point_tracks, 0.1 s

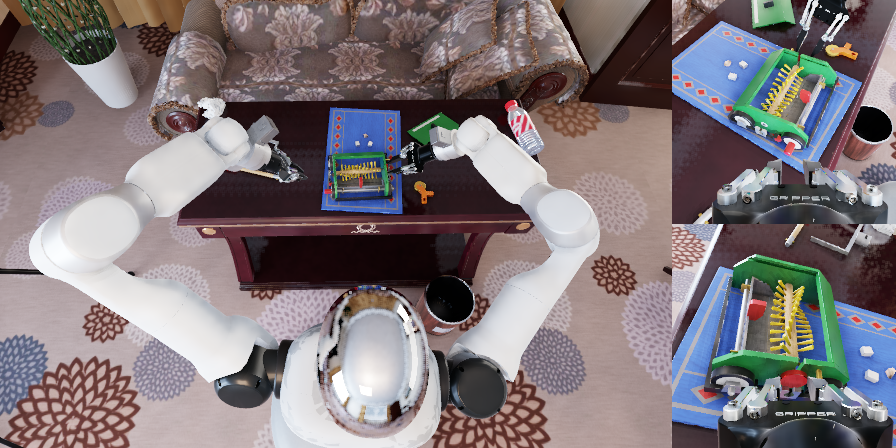R 167 -176 1218, -67 19 71, -6 -98 21, 29. L -90 -135 1062, 50 13 86, 48 78 -40, 23. Camera 1054, 1 -46 -89
0: (421.3, 155.7, 1.132)
1: (390.1, 175.4, 1.213)
2: (388.8, 160.5, 1.223)
10: (274.9, 162.9, 0.959)
11: (306.4, 180.4, 1.053)
12: (299.3, 168.8, 1.071)

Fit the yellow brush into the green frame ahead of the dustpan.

0: (421.8, 156.3, 1.134)
1: (390.7, 178.1, 1.212)
2: (389.0, 158.6, 1.226)
10: (275.0, 162.9, 0.959)
11: (306.5, 180.4, 1.053)
12: (299.3, 168.8, 1.071)
